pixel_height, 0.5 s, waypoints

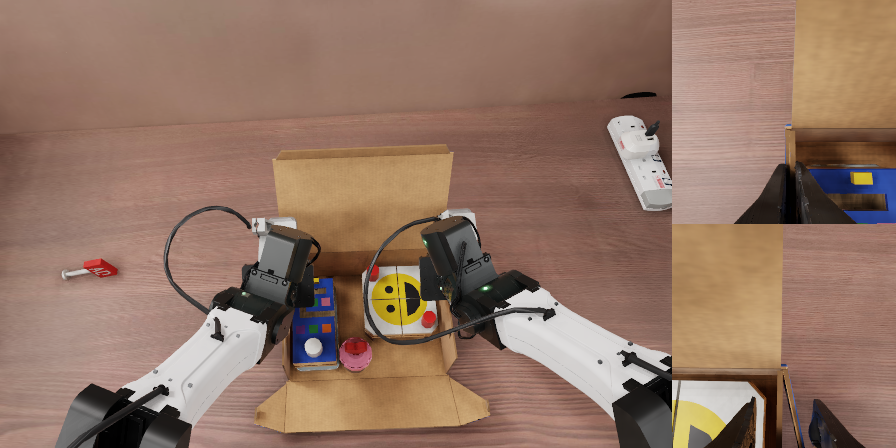R 160 807 375, -1 79 61, 100 -1 3, 24. L -96 806 365, -3 78 62, 100 1 4, 5. Camera 898, -1 87 49, 100 1 0

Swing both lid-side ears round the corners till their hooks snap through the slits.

R444264091500500501476 L284271093500500500495
